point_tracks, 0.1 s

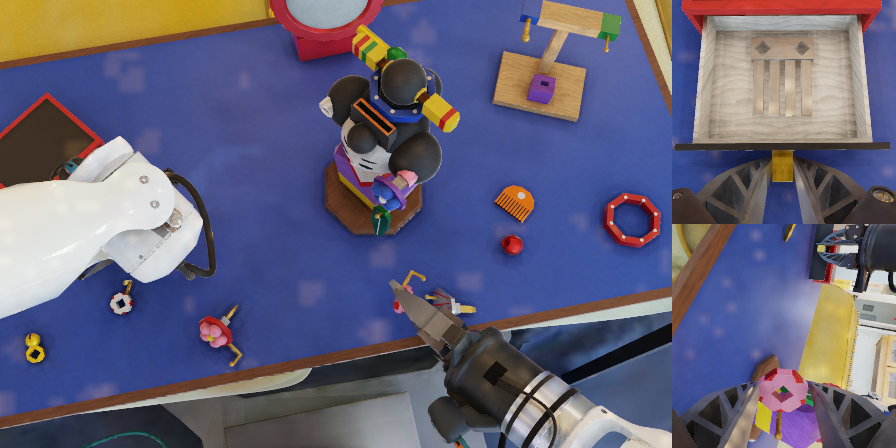R 81 84 775, -67 -53 53, -33 -43 -84, 30. L -250 7 844, -31 6 95, 65 -71 26, 12. Camera 1036, 0 -34 -94
0: (497.9, 372.3, 0.712)
1: (416.4, 309.4, 0.796)
2: (405.5, 293.9, 0.754)
10: (128.0, 224.2, 0.730)
11: (134.2, 220.2, 0.848)
12: (114.5, 239.6, 0.840)

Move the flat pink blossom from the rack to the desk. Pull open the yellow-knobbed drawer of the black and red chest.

0: (479.1, 366.6, 0.711)
1: (395.1, 306.0, 0.788)
2: (388.1, 301.1, 0.771)
10: (128.2, 224.4, 0.730)
11: (130.7, 223.9, 0.847)
12: (118.5, 236.1, 0.842)
